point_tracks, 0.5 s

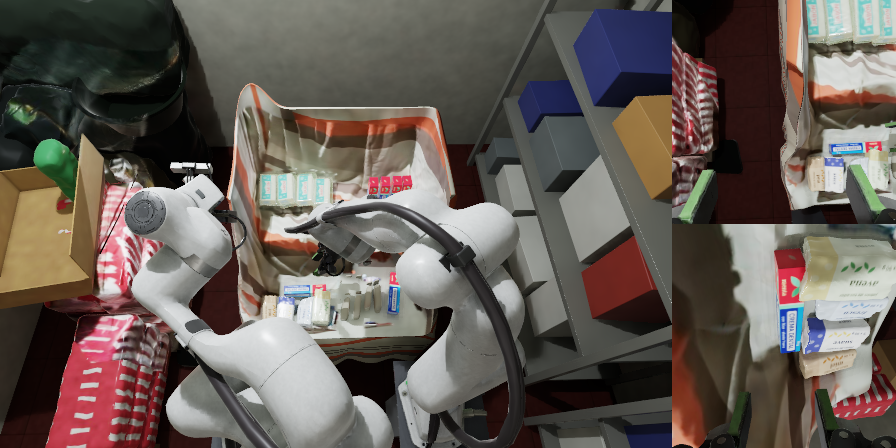R -60 131 1274, -49 53 69, 7 81 -58, 49. L -303 -14 969, -2 1 100, 100 -1 2, 91. Camera 1240, 1 -48 -88
0: (335.6, 246.8, 1.191)
1: (316.5, 256.1, 1.294)
2: (317.4, 275.5, 1.254)
10: (192.4, 216.8, 0.849)
11: (232.3, 218.0, 0.970)
12: (185.5, 218.5, 0.968)

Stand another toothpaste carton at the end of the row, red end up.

0: (333.2, 265.5, 1.249)
1: (311.2, 270.8, 1.346)
2: (311.4, 290.1, 1.307)
10: (192.4, 216.7, 0.849)
11: (232.3, 217.9, 0.970)
12: (185.5, 218.5, 0.968)
